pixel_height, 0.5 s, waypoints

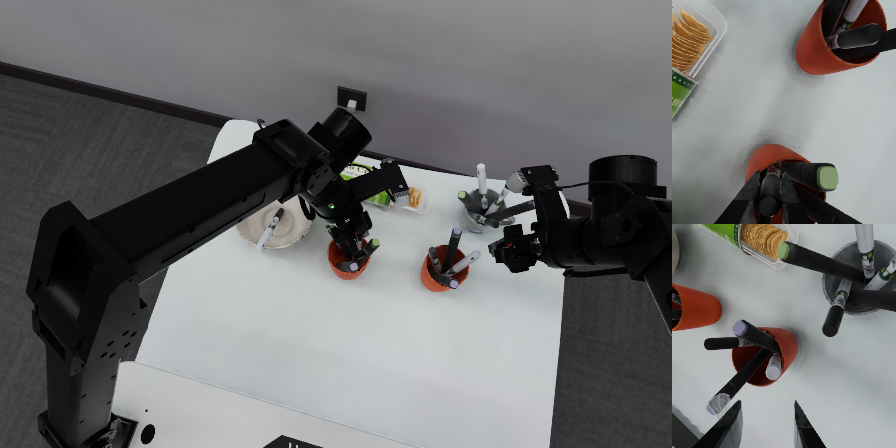R 241 601 174, -40 89 21, 91 34 24, 30. L 42 651 220, 45 88 -13, 25 -26 -93, 13. Camera 780, 0 94 33, 100 0 0

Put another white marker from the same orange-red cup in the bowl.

R502251181498499501499 L366197213501499502492
